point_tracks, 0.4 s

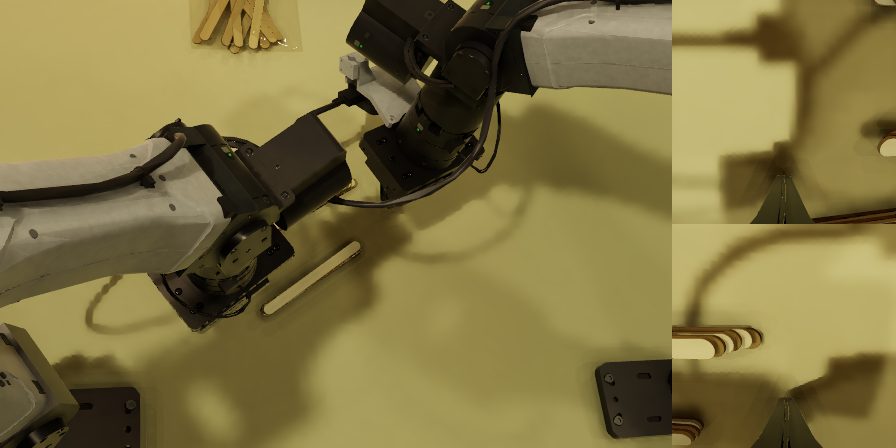R 53 -28 793, -30 49 82, 77 -39 51, 0. L -98 53 725, -9 29 95, 77 -59 25, 0. Camera 711, 20 -39 -90
0: (440.6, 121.8, 0.694)
1: (382.7, 198.5, 0.787)
2: (397.9, 190.9, 0.798)
10: (219.0, 249.4, 0.611)
11: (233.9, 277.3, 0.728)
12: (215.8, 291.1, 0.723)

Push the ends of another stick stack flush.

0: (432.5, 82.3, 0.708)
1: (371.6, 162.9, 0.798)
2: (385.7, 155.6, 0.809)
10: (227.8, 204.6, 0.624)
11: (246.6, 240.1, 0.741)
12: (228.3, 252.6, 0.737)
